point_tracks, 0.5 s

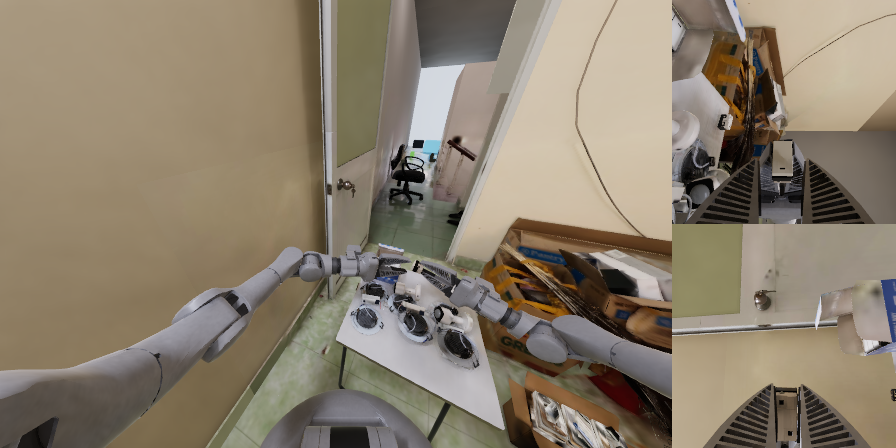R 316 155 682, -70 -44 56, -13 85 51, 21. L 245 149 674, 99 4 17, 12 -85 -51, 41. Base. Camera 686, -1 -86 -50
0: (458.5, 287.7, 0.614)
1: (425.3, 262.6, 0.671)
2: (421.2, 270.9, 0.692)
10: (372.4, 265.6, 0.654)
11: (407.0, 259.2, 0.659)
12: (401.8, 271.9, 0.690)
base: (0.000, 0.000, 0.000)

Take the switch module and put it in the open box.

0: (458.5, 287.6, 0.614)
1: (424.6, 263.9, 0.674)
2: (421.8, 269.7, 0.689)
10: (375.0, 265.6, 0.656)
11: (409.4, 259.1, 0.660)
12: (404.1, 271.9, 0.692)
